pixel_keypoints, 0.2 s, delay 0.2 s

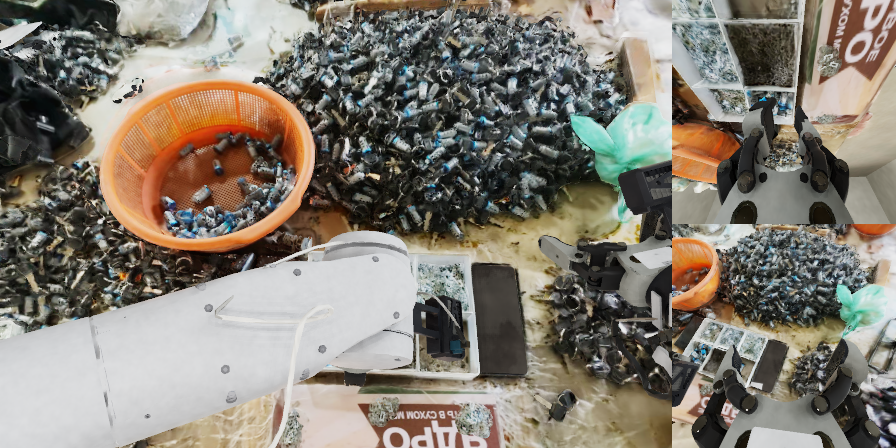R 287 1 532, -24 -49 84, 96 -24 13, 121. L 24 166 609, 0 41 91, -3 91 -41, 23. Camera 717, 0 -41 -91

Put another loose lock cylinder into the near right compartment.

L410702485425746489427700486
